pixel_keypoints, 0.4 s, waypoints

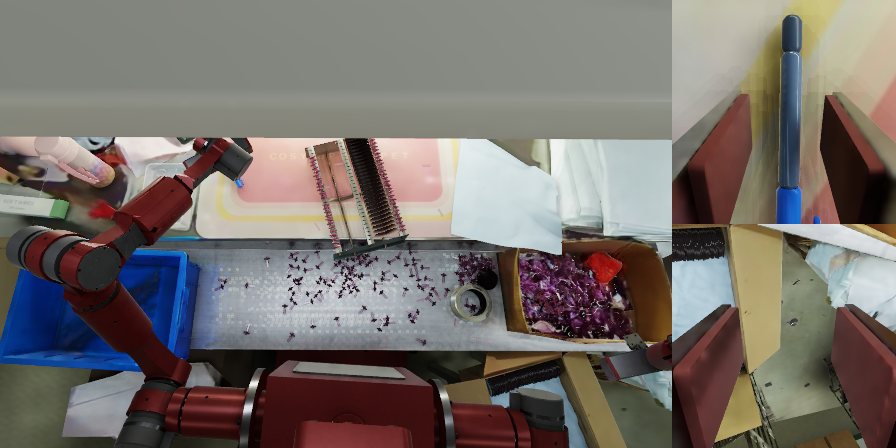R 671 313 754, 43 41 81, 89 -36 -28, 36. L -309 -170 950, -18 -2 98, 85 -50 14, 27. Base. Camera 1036, 0 -28 -96

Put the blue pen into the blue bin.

R816701500786713499810704501 L384399507395408504387413508 B500500500
